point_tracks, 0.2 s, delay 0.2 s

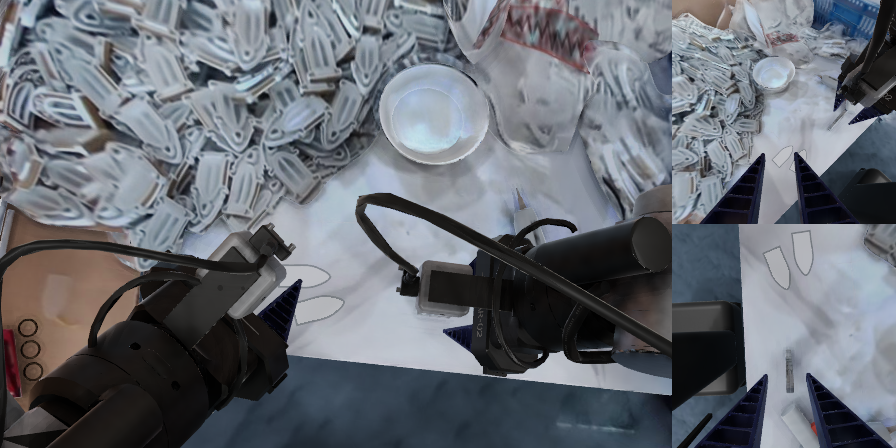R 115 85 798, -47 17 87, 9 -97 24, 40. L -46 40 655, 49 -42 76, 72 69 -8, 31. Camera 832, 14 -22 -97
0: (534.0, 298.7, 0.693)
1: (450.0, 340.3, 0.790)
2: (453.5, 280.2, 0.805)
10: (186.5, 353.4, 0.563)
11: (302.3, 294.8, 0.652)
12: (257.6, 251.5, 0.657)

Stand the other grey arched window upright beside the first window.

0: (572.2, 289.2, 0.641)
1: (477.0, 337.7, 0.737)
2: (480.8, 266.0, 0.753)
10: (186.6, 353.3, 0.563)
11: (301.8, 294.3, 0.652)
12: (258.1, 252.0, 0.657)
